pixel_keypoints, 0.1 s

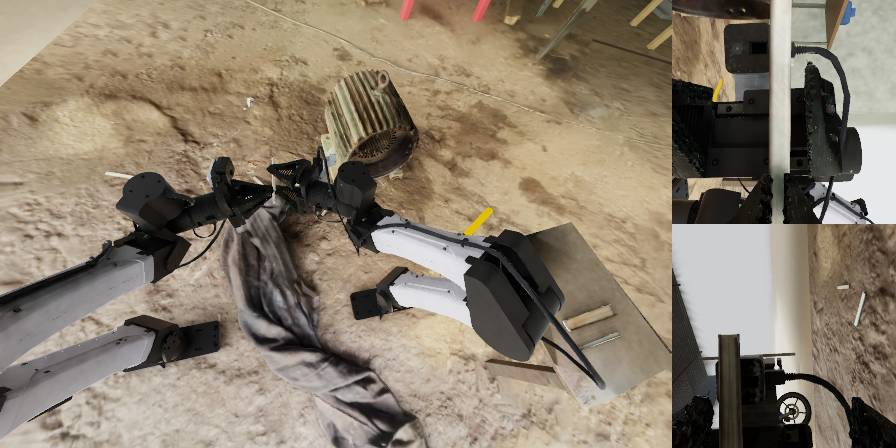R -132 -99 511, -93 -33 15, -4 49 87, 69. L -139 -66 471, 91 -32 26, 10 -44 -89, 8. Camera 651, 10 -43 -90

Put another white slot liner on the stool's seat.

R489452480436411505440432438 L372479502433448511434456495
